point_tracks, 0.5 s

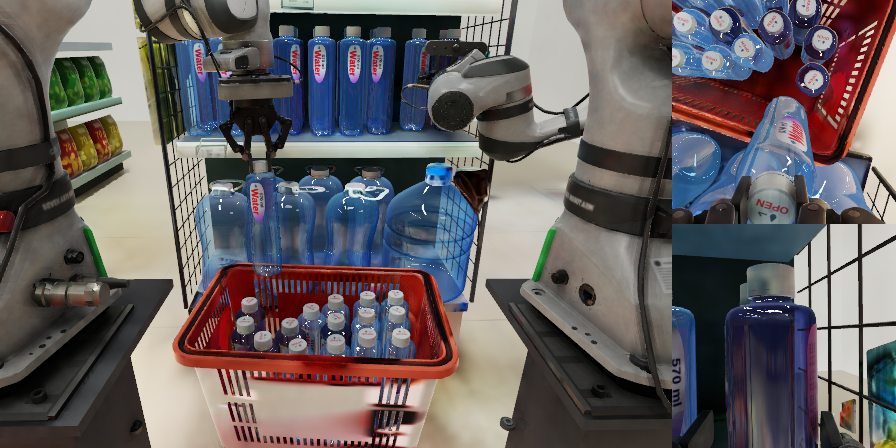R 272 -358 1016, 21 -48 85, 98 11 -18, 71. L -149 -114 826, 3 93 37, -96 13 -24, 32. Camera 735, 1 -92 -39
0: (449.7, 85.4, 0.914)
1: (429.4, 74.7, 1.025)
2: (468.2, 76.4, 1.008)
10: (253.7, 102.6, 0.781)
11: (246.6, 167.2, 0.819)
12: (273.1, 164.8, 0.832)

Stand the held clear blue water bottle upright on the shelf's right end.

0: (462.8, 91.3, 0.803)
1: (422.8, 79.7, 0.904)
2: (463.8, 80.1, 0.912)
10: (288.8, 3.0, 0.709)
11: (285.3, 78.2, 0.755)
12: (296.6, 78.3, 0.756)
